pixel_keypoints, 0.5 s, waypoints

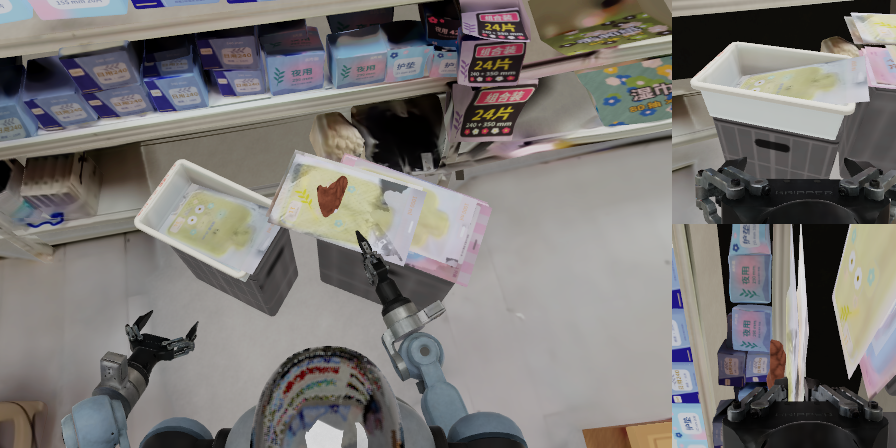R 51 28 1170, -43 -83 36, 1 40 92, 18. L -349 199 1127, 20 -48 85, 97 21 -11, 104. Camera 1676, 0 -40 -92

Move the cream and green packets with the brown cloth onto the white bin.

R511583501486514506486519493
